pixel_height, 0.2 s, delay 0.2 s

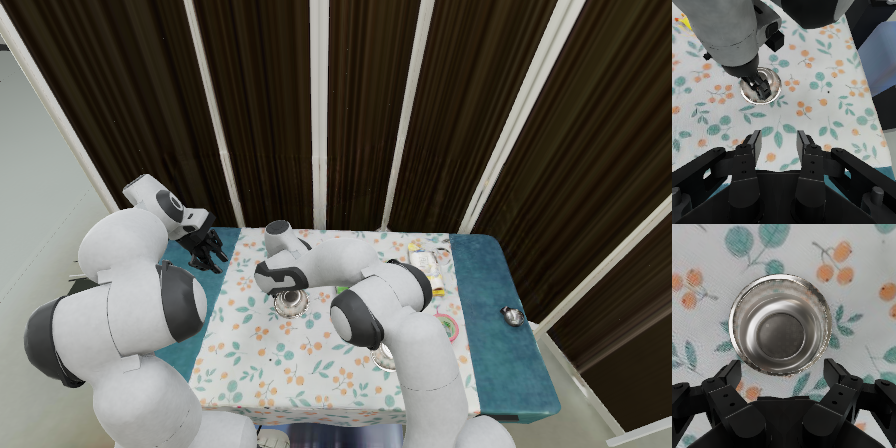R -151 1065 676, 0 100 -1, -80 -1 -60, 85. L -331 849 627, 47 88 -10, -16 -3 -99, 38. Camera 1113, 2 73 69, 100 -3 0

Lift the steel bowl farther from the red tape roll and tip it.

R288293035501505499501 L219263265500500500501
